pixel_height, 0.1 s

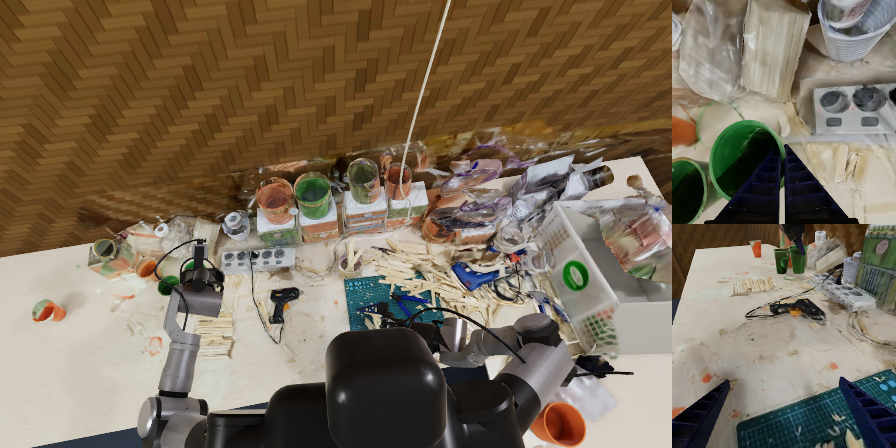R 45 1205 215, -94 26 20, 21 0 98, 103. L -427 1182 390, -23 77 59, 97 23 8, 6. Camera 1275, -1 91 42, 100 1 0

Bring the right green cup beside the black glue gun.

R356327069500500500501 L210269135501518500494
